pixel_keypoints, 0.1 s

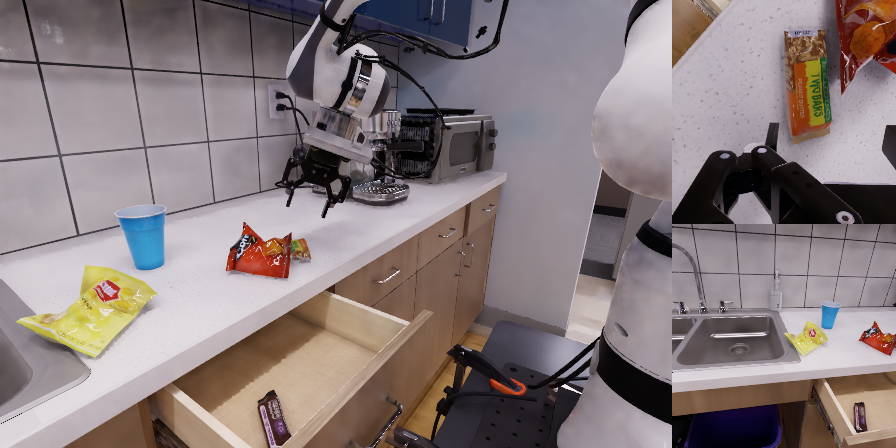R -67 -29 816, -34 91 25, -93 -29 -22, 76. Camera 508, 0 -95 -31

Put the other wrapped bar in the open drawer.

R480408511486493508447481510
